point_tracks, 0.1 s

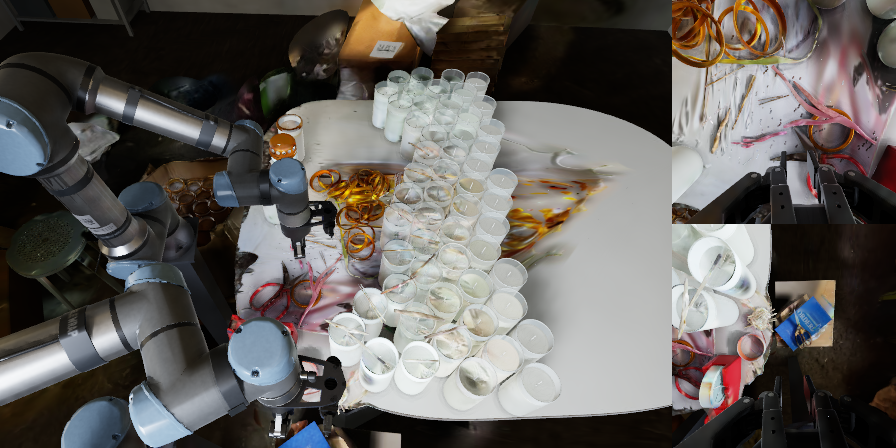R -85 320 726, 0 57 82, -9 82 -57, 28. L -96 74 1078, 0 58 82, 14 81 -57, 26. Camera 1040, 0 -57 -82
0: (281.2, 386.3, 0.627)
1: (290.9, 388.1, 0.740)
2: (286.8, 416.7, 0.712)
10: (296.4, 226.2, 0.980)
11: (300.9, 259.4, 1.065)
12: (299.4, 244.6, 1.092)

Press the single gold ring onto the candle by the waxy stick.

0: (281.2, 386.1, 0.627)
1: (291.0, 388.0, 0.740)
2: (286.8, 416.8, 0.712)
10: (299.8, 249.5, 1.002)
11: (304.1, 278.9, 1.089)
12: (302.3, 266.3, 1.111)
